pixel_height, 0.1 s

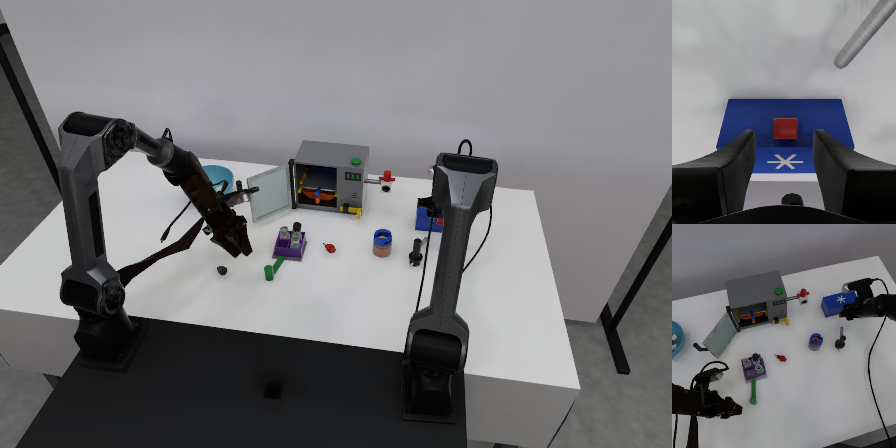R 273 799 962, 7 88 47, -99 0 15, 41. L -221 781 821, 48 83 -27, -72 55 42, 38. Camera 888, 0 65 76, 100 0 0

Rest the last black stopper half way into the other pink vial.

R444216089500500500501 L238252101517522504501
